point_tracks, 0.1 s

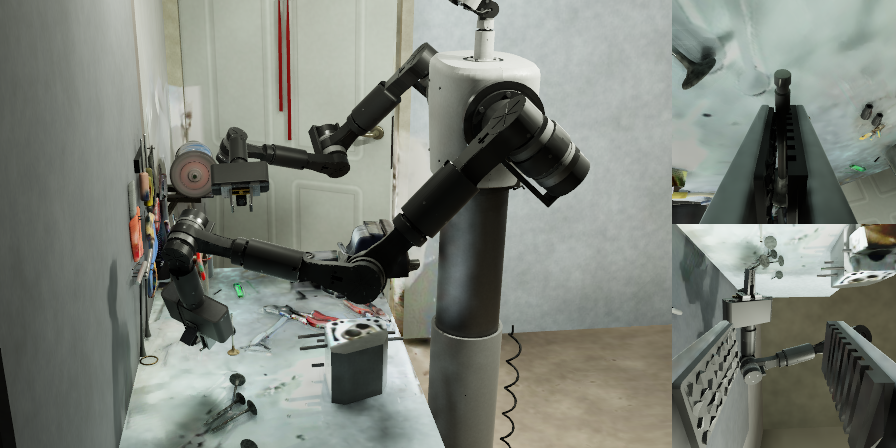R -231 -46 1962, 13 68 -72, 99 -7 12, 38. L -266 245 1669, 8 67 74, -84 -35 41, 5. Camera 909, 0 -94 -34
0: (239.7, 174.2, 2.048)
1: (229.9, 206.2, 1.958)
2: (253.8, 204.7, 1.965)
10: (196.2, 307.1, 1.581)
11: (203.9, 338.7, 1.674)
12: (213.1, 343.5, 1.664)

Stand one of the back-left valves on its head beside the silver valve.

0: (240.3, 175.6, 2.046)
1: (230.7, 207.6, 1.956)
2: (254.5, 205.9, 1.963)
10: (203.0, 289.5, 1.586)
11: (208.5, 321.6, 1.680)
12: (215.1, 326.5, 1.671)
